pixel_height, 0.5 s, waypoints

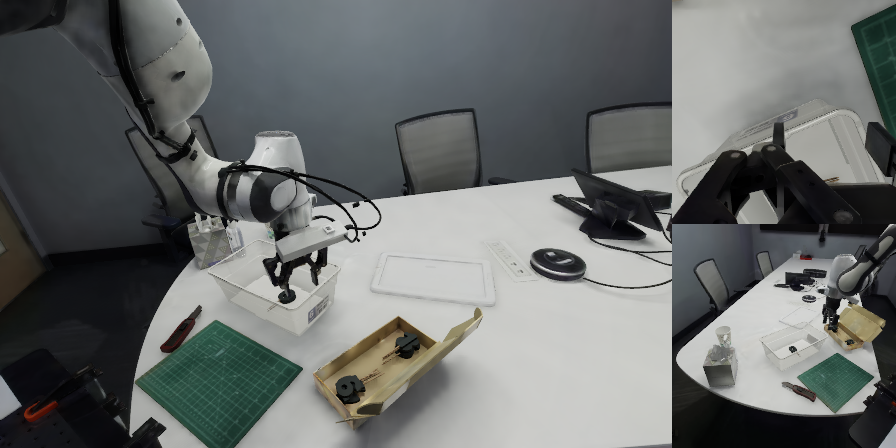R -120 470 621, 0 100 3, -87 2 -49, 63. Camera 631, -4 46 89, 100 9 0

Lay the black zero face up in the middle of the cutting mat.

R286267151497594502501
